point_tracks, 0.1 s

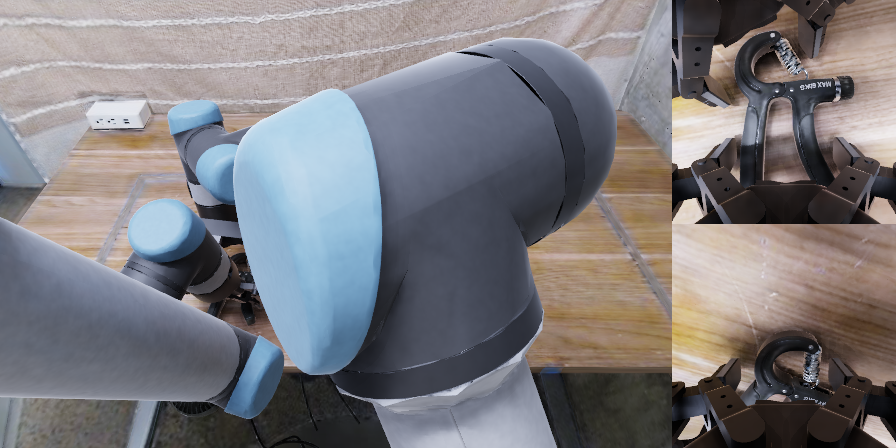R -183 77 772, 8 81 58, 94 -26 23, 78. L -177 132 727, 6 44 90, 99 11 -12, 85. Camera 632, -1 -69 -73
0: (222.2, 211.8, 0.702)
1: (211.2, 272.9, 0.760)
2: (263.4, 257.9, 0.783)
10: (212.5, 276.8, 0.620)
11: (263.8, 303.1, 0.721)
12: (206.5, 295.3, 0.733)

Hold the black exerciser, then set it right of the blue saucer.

0: (222.1, 211.7, 0.703)
1: (222.4, 269.7, 0.765)
2: (252.8, 261.0, 0.778)
10: (212.5, 277.0, 0.620)
11: (263.9, 303.3, 0.721)
12: (206.6, 295.4, 0.734)
